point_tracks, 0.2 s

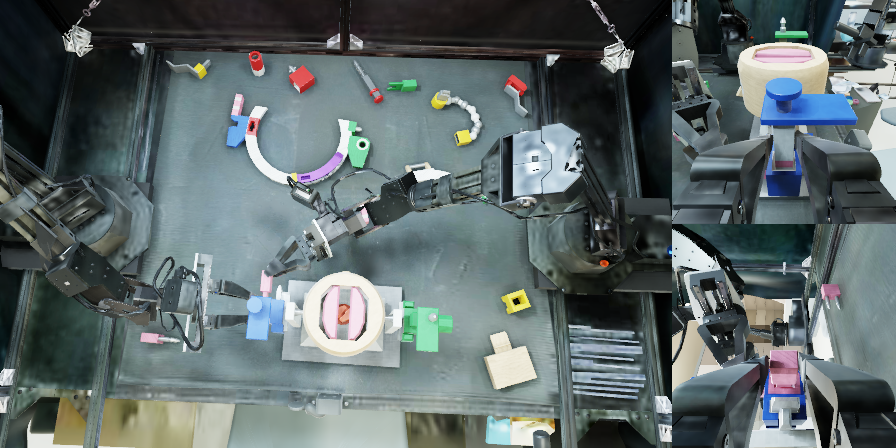R -113 84 895, -88 47 -9, 3 24 97, 21. L -125 137 834, 96 14 24, -7 96 -27, 16. Camera 1008, 0 -27 -96
0: (331.5, 239.6, 0.906)
1: (268.9, 270.4, 0.875)
2: (272.4, 273.9, 0.915)
10: (182.1, 301.0, 0.806)
11: (257.4, 319.9, 0.829)
12: (260.0, 297.7, 0.839)

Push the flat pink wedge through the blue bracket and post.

0: (329.4, 238.8, 0.908)
1: (267.4, 269.7, 0.888)
2: (269.2, 271.5, 0.907)
10: (182.1, 301.0, 0.806)
11: (258.0, 315.0, 0.831)
12: (259.4, 302.6, 0.837)
